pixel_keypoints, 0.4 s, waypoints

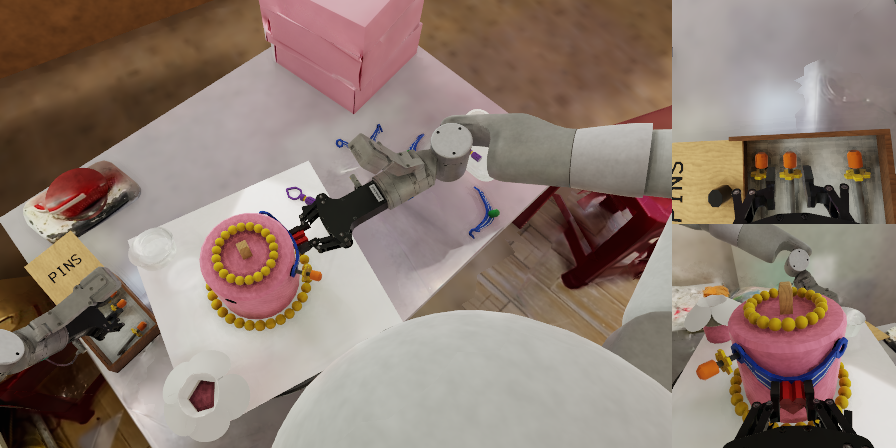R -50 21 678, -87 50 -4, -47 -79 38, 22. L -429 160 856, 16 -12 98, 71 70 -3, 25. Camera 897, 0 -42 -91

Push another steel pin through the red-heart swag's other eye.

R536462502471533504463509497 L235653524291635520274607521
